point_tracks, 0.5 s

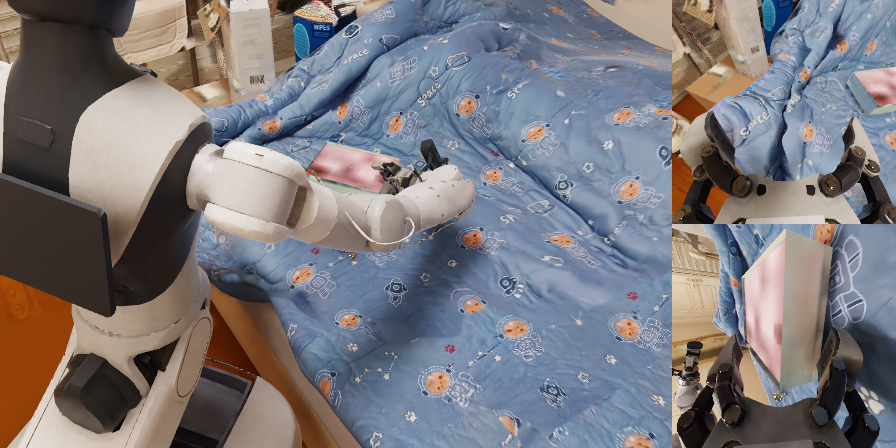R 113 -107 1581, -52 -18 84, 48 75 45, 90. L -376 -265 1516, 52 -37 77, 85 33 -41, 126. Camera 1041, 0 -74 -67
0: (412.6, 186.4, 1.481)
1: (372.1, 162.2, 1.557)
2: (392.1, 197.5, 1.606)
10: (136.3, 123.5, 1.424)
11: (199.0, 118.9, 1.486)
12: (152.3, 102.6, 1.546)

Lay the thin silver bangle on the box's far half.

0: (423.2, 172.8, 1.430)
1: (381.0, 148.4, 1.506)
2: (401.6, 185.4, 1.556)
